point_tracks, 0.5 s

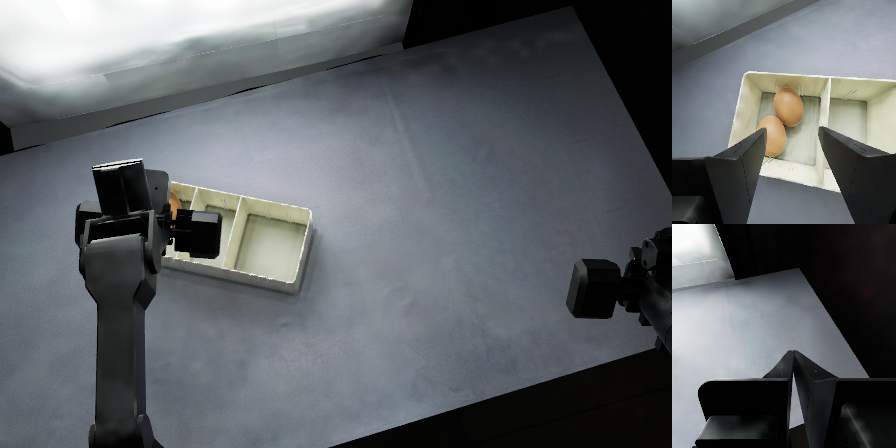R 340 37 729, 2 -47 88, 100 2 -1, 0. L -256 -5 931, -11 -20 97, 99 9 13, 47. Camera 974, 0 -33 -94
0: (684.8, 320.8, 0.623)
1: (627.9, 256.3, 0.729)
2: (645.7, 256.8, 0.729)
10: (143.7, 239.0, 0.814)
11: (182.6, 222.8, 0.935)
12: (134.9, 218.7, 0.927)

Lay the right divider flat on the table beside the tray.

0: (685.1, 320.7, 0.623)
1: (628.0, 256.4, 0.729)
2: (645.8, 256.8, 0.729)
10: (201.4, 246.3, 0.805)
11: (250.7, 231.8, 0.920)
12: (204.7, 222.5, 0.925)
